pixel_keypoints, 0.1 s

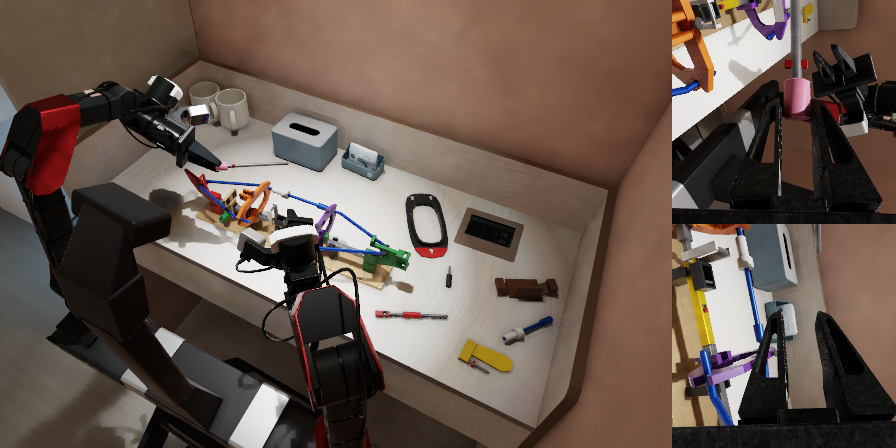R -91 -12 904, -21 -60 77, 29 -79 -54, 18. L -245 -120 956, 85 52 11, 32 -34 -88, 16. Camera 854, 0 -67 -74

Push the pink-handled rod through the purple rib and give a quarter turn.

R477568489462519492468492489 L333365503384411510384417497
